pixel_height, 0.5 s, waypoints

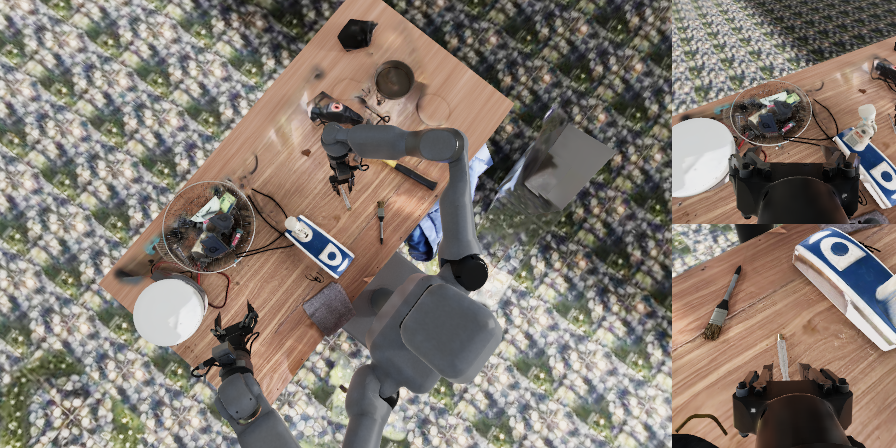R 35 1443 266, 11 90 -42, -96 0 -27, 35. L -293 1120 -125, -25 77 59, 92 0 40, 86. Camera 1487, 0 99 10, 100 0 0

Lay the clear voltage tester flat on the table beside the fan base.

R346199013501499500501 L234307368500500500501
